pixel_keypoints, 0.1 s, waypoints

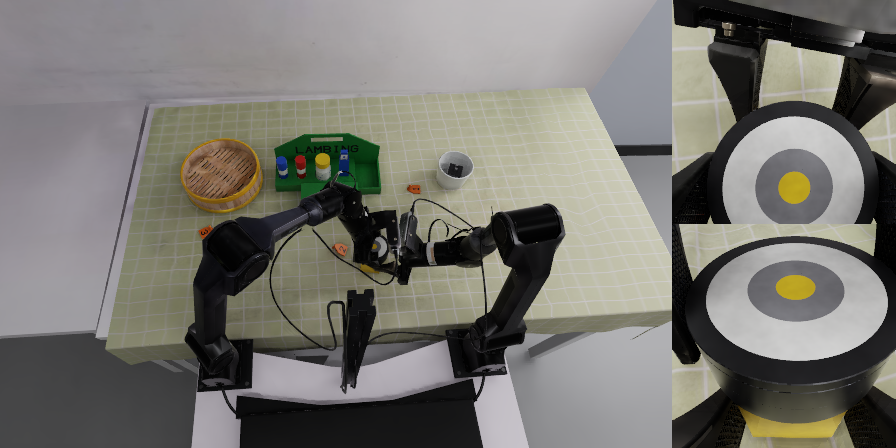R 110 86 1033, -85 11 51, 19 -85 50, 50. L 92 60 997, 37 51 78, -3 84 -54, 76. Camera 991, 0 -48 -88

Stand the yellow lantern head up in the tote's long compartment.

R588547499542560509543544489 L522499500538552511537522489
